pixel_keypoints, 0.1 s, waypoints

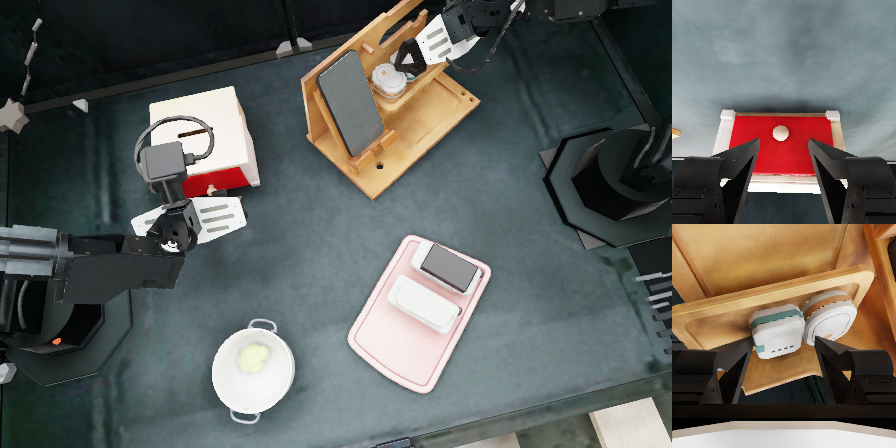R 123 -275 686, -54 1 84, -71 54 -46, 54. L -208 -36 656, -7 -40 91, -98 20 1, 44. Camera 665, -5 -32 -95

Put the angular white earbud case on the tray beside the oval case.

R630209495585240497556266493 L351514501350473501392460500
